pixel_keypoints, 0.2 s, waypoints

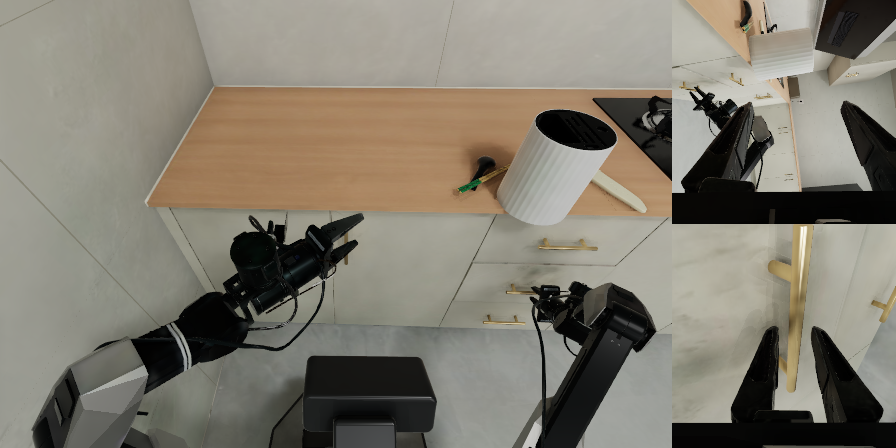R 602 213 999, 5 -19 98, -1 98 19, 29. L 30 15 551, 79 -46 40, 7 -58 -81, 74. Camera 753, -1 -66 -75

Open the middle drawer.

R717628509694594509693612507 L458568500521488496514536503
